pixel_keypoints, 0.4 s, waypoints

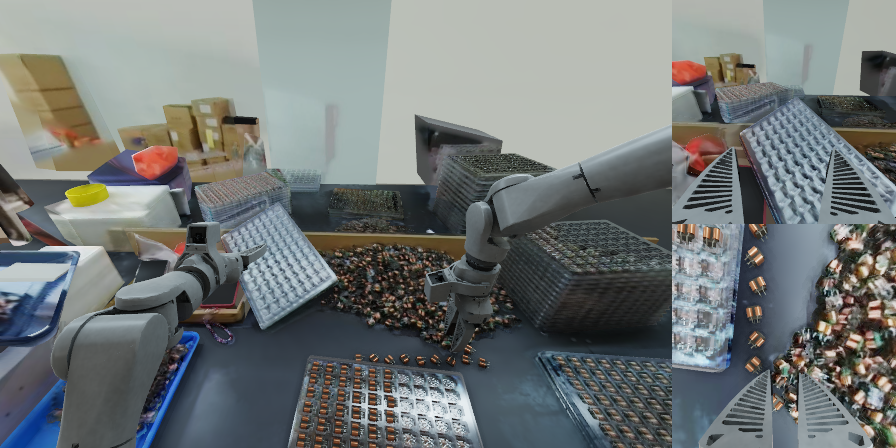R 284 284 662, -1 86 50, -2 -50 86, 33. L -246 60 687, 0 -17 98, 100 0 0, 119. Base. Camera 600, 1 -87 -50

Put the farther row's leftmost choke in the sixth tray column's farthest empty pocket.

R627624502619687507612663498 L384557501431536501377535500 B500500500
